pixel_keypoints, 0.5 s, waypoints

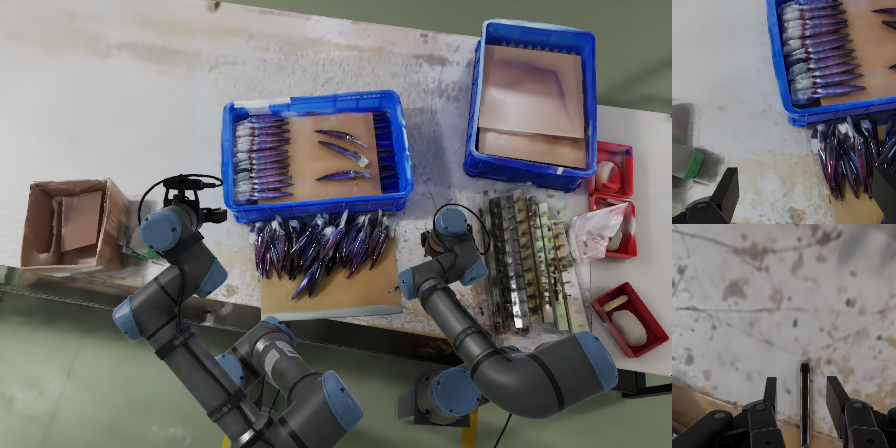R 294 112 1599, 0 38 92, 44 83 -34, 35. L -336 -33 1287, 0 -16 99, 100 5 1, 88. Camera 1629, 0 -38 -93

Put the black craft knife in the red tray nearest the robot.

R584555495575563495582583497
